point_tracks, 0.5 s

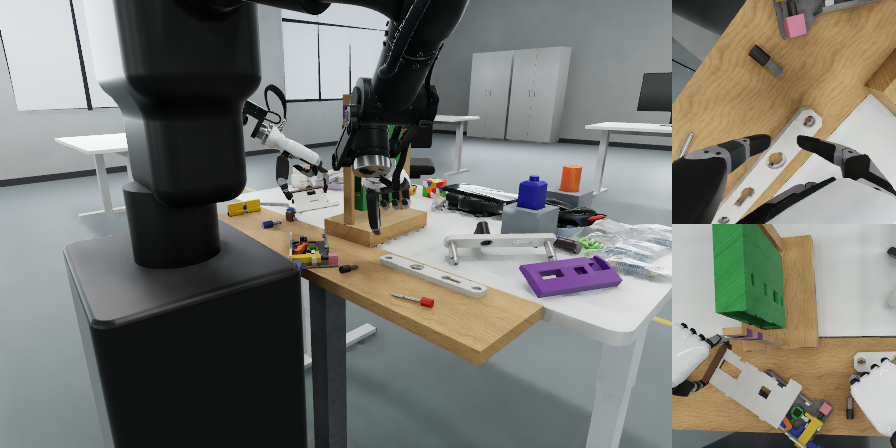R 79 10 822, 5 88 47, 13 -47 87, 21, tips -3 115 203, -4 157 209, -13 120 143, -34 125 145, -52 130 146. L -68 -78 1053, 19 98 8, 98 -19 10, 81, tips 10 85 207, 12 185 215, 20 120 144, 41 126 145, 59 131 145. Camera 348, -1 -95 -30
0: (377.4, 169.7, 0.766)
1: (377.1, 234.3, 0.804)
2: (378.1, 224.0, 0.840)
3: (-0.003, 0.115, 0.203)
4: (-0.004, 0.157, 0.209)
5: (-0.013, 0.120, 0.143)
6: (-0.034, 0.125, 0.145)
7: (-0.052, 0.130, 0.146)
10: (298.7, 143.1, 1.043)
11: (328.4, 188.1, 1.058)
12: (287.7, 195.8, 1.048)
13: (0.010, 0.085, 0.207)
14: (0.012, 0.185, 0.215)
15: (0.020, 0.120, 0.144)
16: (0.041, 0.126, 0.145)
17: (0.059, 0.131, 0.145)

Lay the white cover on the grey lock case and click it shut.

0: (377.4, 169.7, 0.765)
1: (377.1, 235.0, 0.801)
2: (378.2, 223.5, 0.841)
10: (304.3, 160.8, 1.019)
11: (320.2, 210.4, 1.027)
12: (297.2, 212.4, 1.022)
13: (0.010, 0.084, 0.207)
14: (0.012, 0.184, 0.215)
